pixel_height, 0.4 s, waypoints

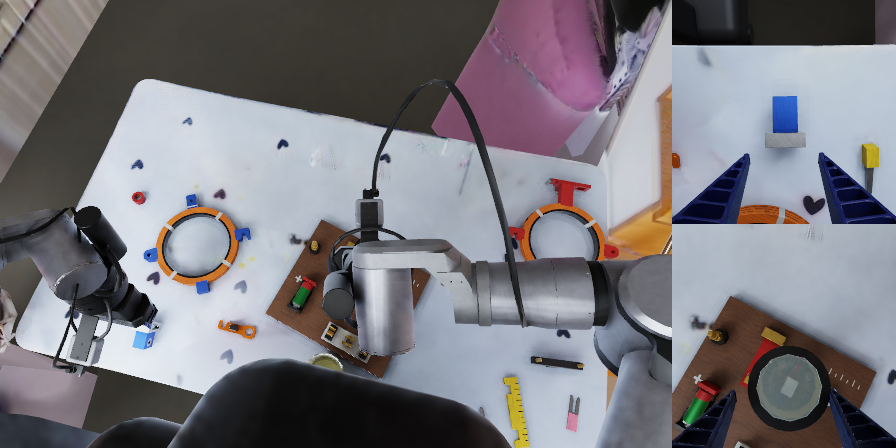R 55 744 233, -1 87 50, 100 0 2, 71. L -378 830 129, -5 97 -23, -98 0 21, 55. Camera 915, 0 93 37, 100 0 0

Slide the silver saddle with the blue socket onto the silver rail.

R369257208500499500501 L141328050500500500501
